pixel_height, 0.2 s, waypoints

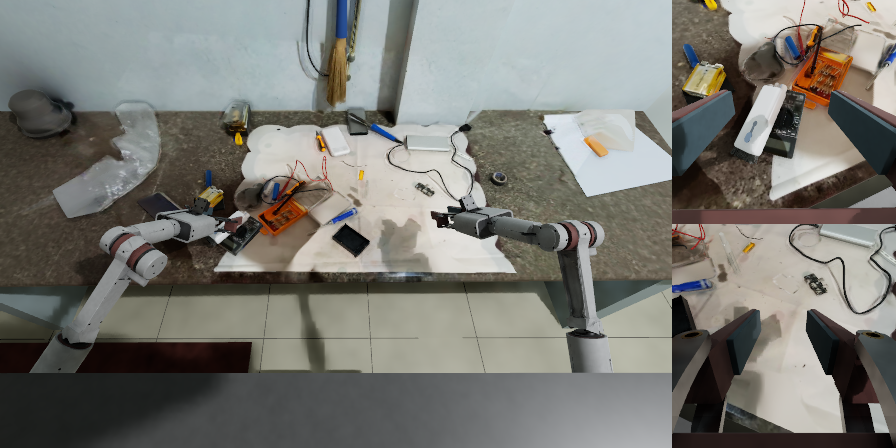R 277 670 481, -24 71 66, 94 0 34, 41. L -282 674 475, 24 71 66, 94 0 -34, 78. Base. Head 0 56. Camera 806, 0 83 55, 100 0 0

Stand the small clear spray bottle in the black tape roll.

R443213136500500500501 L226216132500500500499 B510503500
